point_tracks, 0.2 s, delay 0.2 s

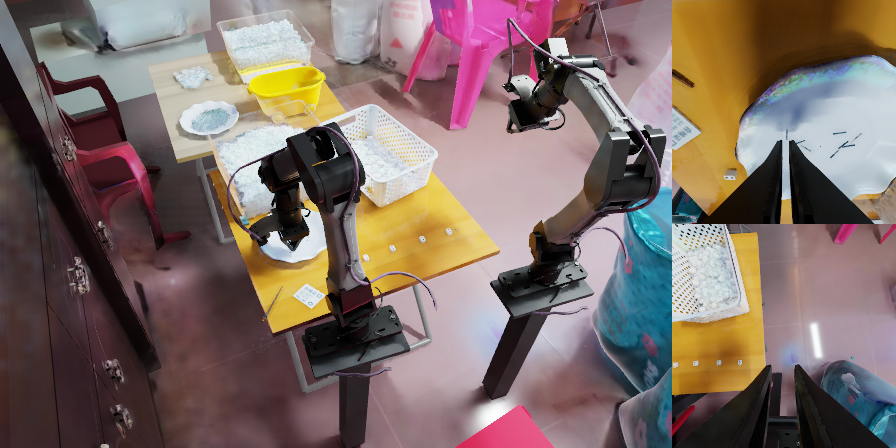R 423 -227 1230, -17 28 95, 94 -25 24, 23. L -107 52 1281, 1 70 71, -36 -66 66, 6. Camera 991, -1 -69 -72
0: (543.3, 102.1, 1.116)
1: (507.8, 129.4, 1.225)
2: (523.4, 125.7, 1.235)
10: (288.9, 209.6, 1.196)
11: (290.9, 241.4, 1.290)
12: (294.2, 248.7, 1.273)

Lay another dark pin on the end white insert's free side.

0: (543.2, 102.1, 1.116)
1: (507.7, 129.4, 1.225)
2: (523.4, 125.8, 1.235)
10: (289.4, 210.6, 1.198)
11: (291.2, 241.1, 1.295)
12: (295.1, 249.9, 1.274)
